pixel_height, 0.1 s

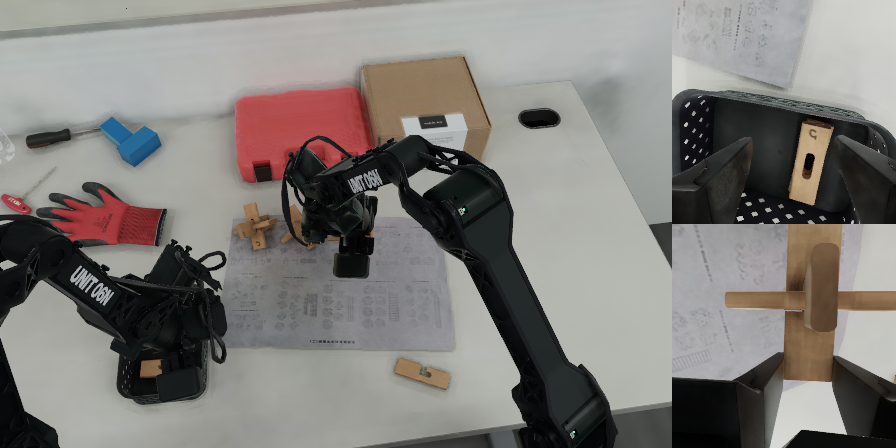R 56 839 558, 29 89 35, 9 -39 92, 28. L -234 839 353, 6 96 27, 23 25 -94, 46. Camera 949, 0 83 56, 100 0 0

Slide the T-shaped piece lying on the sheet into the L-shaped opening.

R366227108507492492472 L171345099488506502501
